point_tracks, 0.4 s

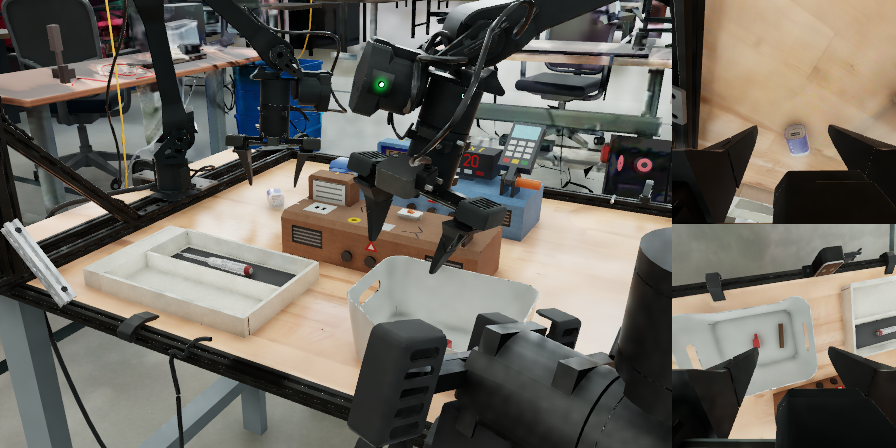R 79 26 715, -25 90 34, -76 -41 51, 79. L -123 -85 1215, -5 98 20, 100 4 1, 79. Camera 426, -1 -92 -38
0: (437.1, 147.5, 0.674)
1: (441.3, 265.8, 0.690)
2: (370.7, 229.2, 0.740)
10: (274.6, 117.8, 1.191)
11: (298.4, 181.5, 1.216)
12: (247.5, 179.2, 1.215)

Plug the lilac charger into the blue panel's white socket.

0: (437.0, 147.4, 0.674)
1: (441.5, 265.9, 0.689)
2: (370.4, 229.0, 0.740)
10: (266.5, 115.1, 1.213)
11: (298.0, 174.2, 1.213)
12: (246.3, 177.8, 1.193)
